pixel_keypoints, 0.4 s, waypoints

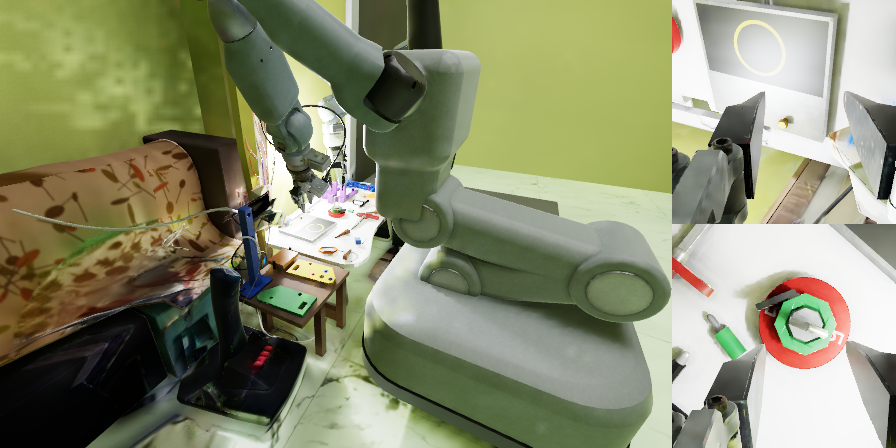R 3 -139 1256, 7 97 21, -98 11 -18, 41. L -90 -55 999, 4 56 83, -48 74 -47, 38. Camera 567, -1 -89 -46

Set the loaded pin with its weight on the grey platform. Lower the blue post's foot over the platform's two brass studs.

R503400503507446495495445512 L439404347431472330447453355
